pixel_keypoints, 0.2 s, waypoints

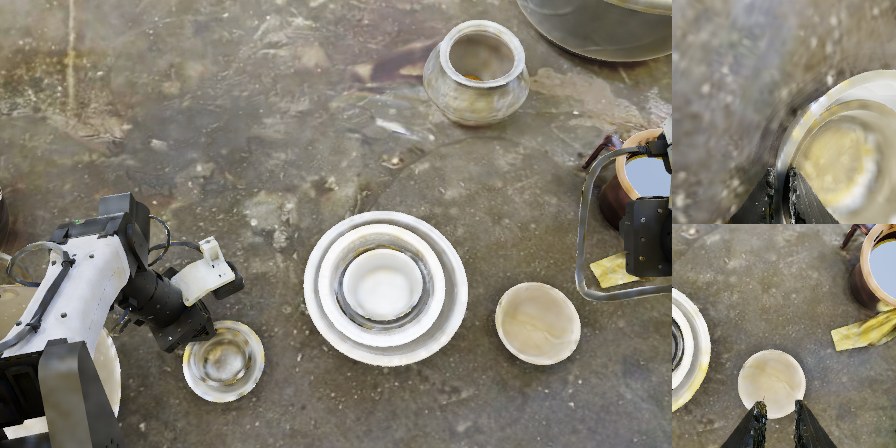R 296 4 567, -3 -8 100, 100 -4 2, 17. L -180 149 797, 39 49 78, 54 56 -62, 9. Camera 825, 0 -42 -91

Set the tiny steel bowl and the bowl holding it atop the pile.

R871526500782508500814505500 L315606495372664501366649493
